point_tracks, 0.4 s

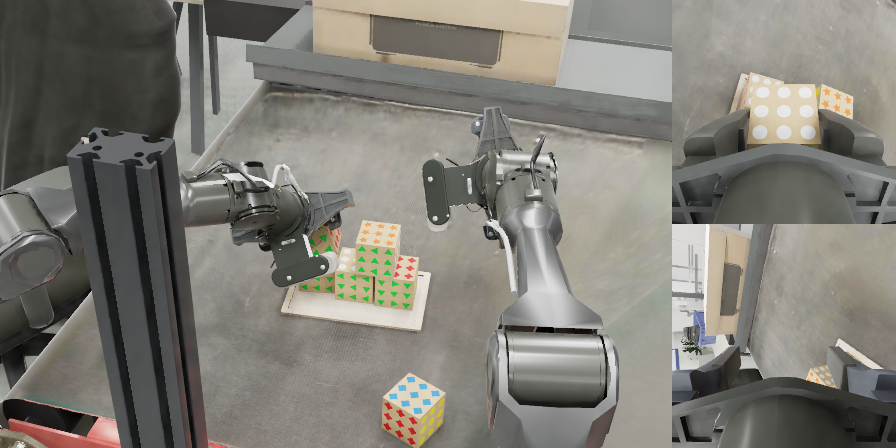R 191 -58 1172, 3 -6 100, 13 99 6, 85. L -36 3 1280, 29 16 94, 92 -31 -23, 55. Camera 913, 0 -81 -59
0: (506.2, 178.2, 1.052)
1: (486.5, 133.9, 1.169)
2: (496.6, 219.1, 1.175)
10: (278.0, 210.5, 1.167)
11: (335.1, 217.6, 1.272)
12: (283.9, 234.7, 1.289)

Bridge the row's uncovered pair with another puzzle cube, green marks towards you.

0: (506.3, 177.9, 1.052)
1: (486.5, 133.7, 1.169)
2: (496.6, 219.1, 1.175)
10: (281.5, 208.3, 1.211)
11: (308.4, 211.5, 1.328)
12: (284.7, 208.2, 1.332)
